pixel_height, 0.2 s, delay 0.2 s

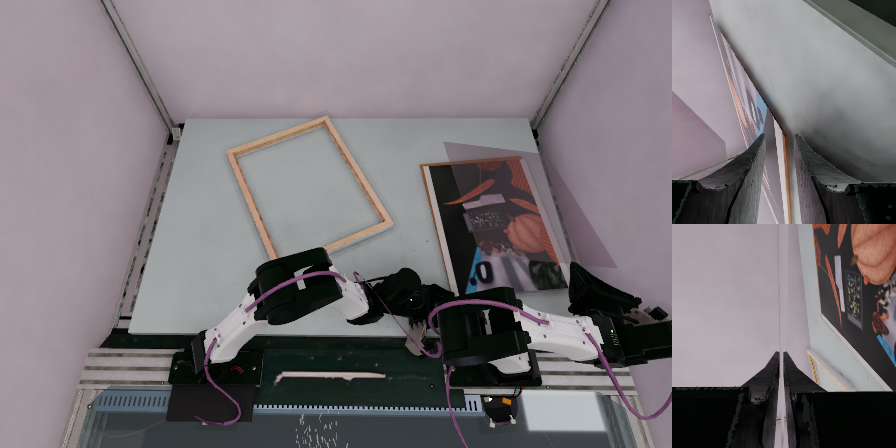R 483 777 334, 25 25 93, -17 96 -21, 2. L 248 941 328, 90 42 -5, -42 91 2, 20. Camera 959, -2 87 50, 100 2 0

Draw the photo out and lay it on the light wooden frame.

R578269179499500500498 L444303001497500506501
